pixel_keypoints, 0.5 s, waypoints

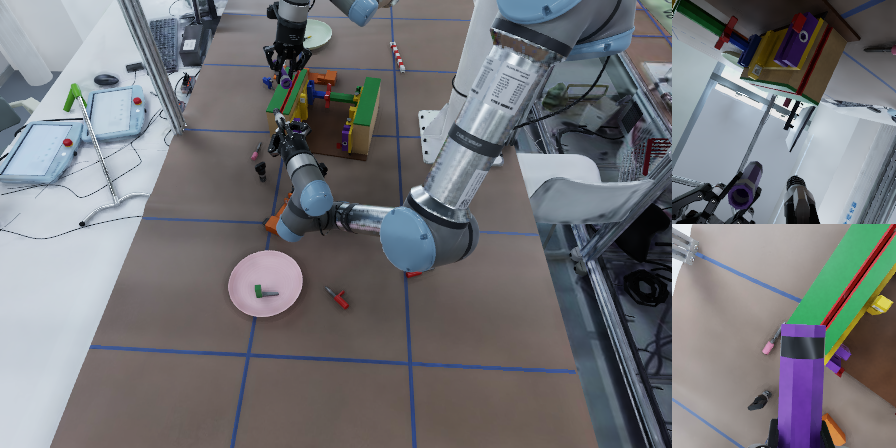R -150 -420 1196, -22 66 72, 91 -13 40, 31. L -150 -279 1154, -35 -73 58, -84 53 16, 11. Camera 1026, 0 -58 -82

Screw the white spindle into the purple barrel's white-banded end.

R447240510438299513444300502 L459391499444355501449346498
